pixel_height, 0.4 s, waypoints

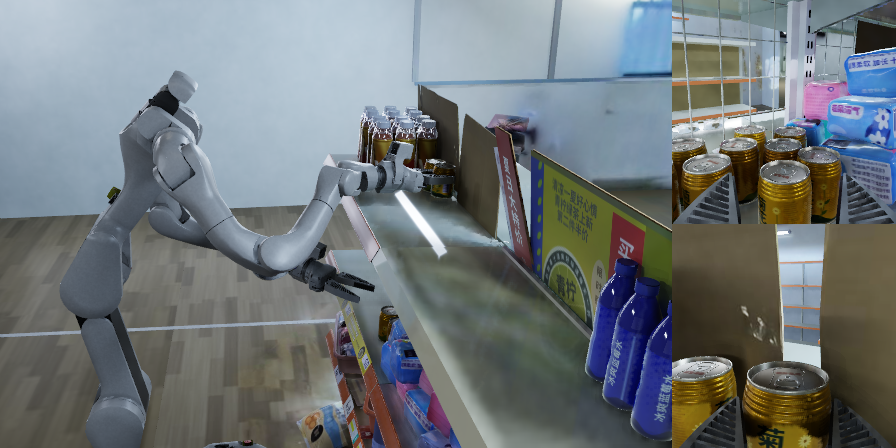R 304 541 1879, 81 16 57, 57 1 -82, 65. L 76 851 1762, 85 15 -51, -51 -3 -86, 79. Camera 975, 0 34 94, 100 0 0

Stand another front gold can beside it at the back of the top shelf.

R442177433500500500459 L364296116500500500501
